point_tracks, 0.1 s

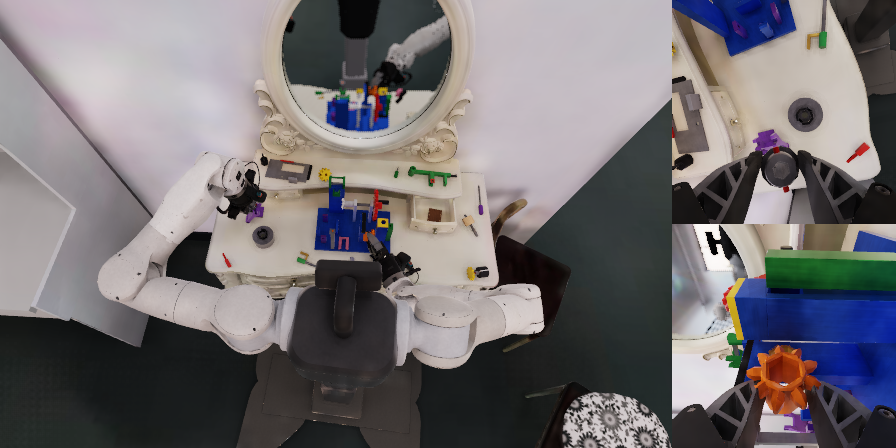R 101 46 1278, -45 -80 40, 1 45 89, 30. L -251 -59 1174, 11 30 95, -34 91 -25, 31. Camera 1242, 1 -47 -88
0: (385.6, 269.3, 1.229)
1: (367.6, 234.9, 1.255)
2: (366.6, 241.3, 1.300)
10: (237.8, 188.8, 1.060)
11: (248.2, 211.9, 1.168)
12: (255.0, 196.6, 1.181)

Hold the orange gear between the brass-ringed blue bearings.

0: (387.1, 269.6, 1.229)
1: (368.1, 237.4, 1.268)
2: (367.7, 239.9, 1.286)
10: (237.9, 188.7, 1.060)
11: (250.3, 207.1, 1.172)
12: (253.0, 201.1, 1.177)
